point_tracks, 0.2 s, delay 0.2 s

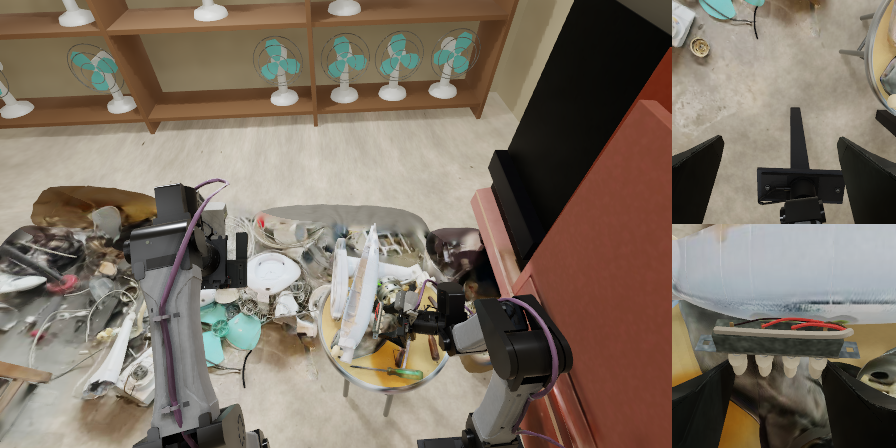R 122 261 911, -94 -1 35, 21 -81 55, 64. L -229 116 675, -3 22 98, 100 -5 4, 87. Camera 1482, -2 -67 -74
0: (429.2, 327.8, 0.869)
1: (380.1, 338.4, 0.888)
2: (384.5, 307.6, 0.934)
10: (196.7, 279.6, 0.558)
11: (246.5, 281.6, 0.677)
12: (191.2, 284.9, 0.672)

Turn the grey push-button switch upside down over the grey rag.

0: (426.6, 335.0, 0.885)
1: (379.0, 338.7, 0.897)
2: (380.3, 323.2, 0.925)
10: (196.7, 279.6, 0.558)
11: (246.5, 281.6, 0.677)
12: (191.2, 284.8, 0.672)
